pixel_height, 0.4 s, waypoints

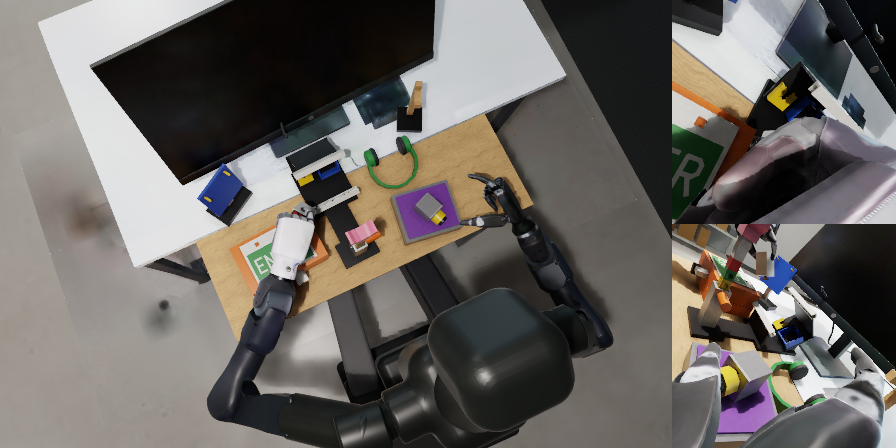R 306 1280 313, -99 8 10, 4 -55 84, 98, tips 19 63 174, 20 177 182, 0 92 117, -19 97 120, -36 104 117. L -87 1273 272, -1 71 71, 43 -64 64, 31, tips -3 93 164, -2 143 176, 10 97 113, 24 100 112, 41 104 109. Camera 1456, 0 98 20, 100 0 0

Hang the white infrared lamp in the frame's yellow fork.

L305201164509520549469t500500500i500500500
